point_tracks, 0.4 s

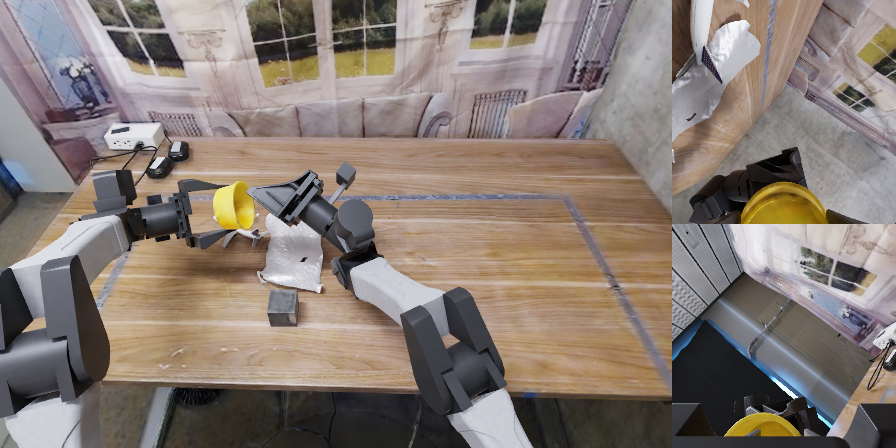R -147 -52 714, -79 -61 6, 0 9 100, 37. L -192 -28 711, 85 -20 49, -16 -98 -14, 71. Camera 669, -1 -69 -72
0: (306.9, 236.0, 0.707)
1: (251.9, 192.8, 0.686)
2: (258.5, 197.9, 0.743)
10: (159.9, 221.7, 0.653)
11: (225.6, 183.5, 0.705)
12: (235.2, 232.9, 0.718)

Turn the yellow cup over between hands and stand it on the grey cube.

0: (302.9, 245.5, 0.721)
1: (248.4, 204.4, 0.706)
2: (255.9, 209.8, 0.763)
10: (159.8, 220.9, 0.651)
11: (227.9, 193.7, 0.706)
12: (233.2, 221.4, 0.713)
